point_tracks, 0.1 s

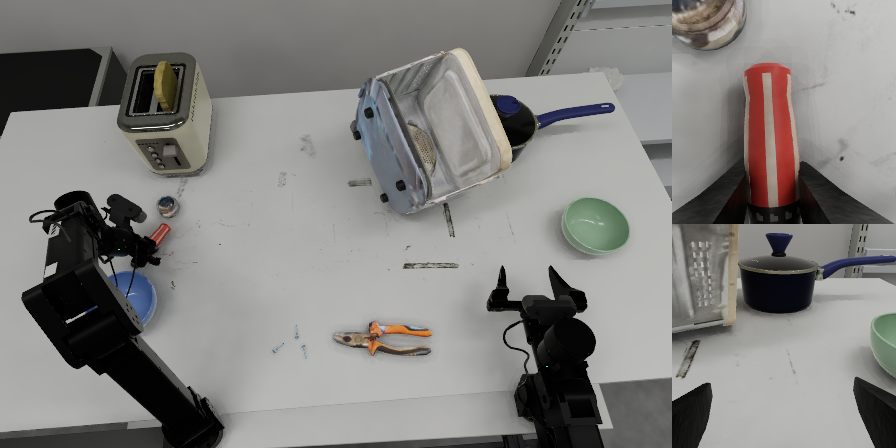R 376 94 825, 6 -79 61, 100 1 -8, 88. L -414 51 932, 22 12 97, 85 46 -26, 28. Camera 857, -2 -47 -88
0: (541.2, 329.1, 0.752)
1: (498.7, 271.0, 0.830)
2: (555.3, 272.2, 0.820)
10: (110.0, 242.4, 0.816)
11: (158.1, 251.8, 0.926)
12: (142.3, 241.7, 0.938)

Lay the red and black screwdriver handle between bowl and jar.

10: (113.2, 244.2, 0.824)
11: (164.2, 256.1, 0.930)
12: (142.1, 242.1, 0.949)
